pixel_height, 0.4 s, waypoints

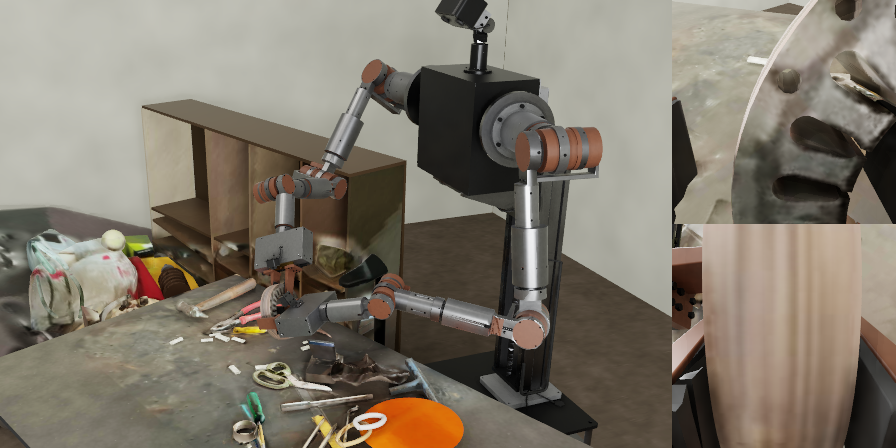R -129 767 1634, -1 72 -69, -84 37 39, 30. L -151 794 1549, -86 30 41, 43 0 90, 55. Camera 898, 0 34 94, 100 0 0

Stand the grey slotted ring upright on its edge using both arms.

R282290137499501500471 L287312127500500500499
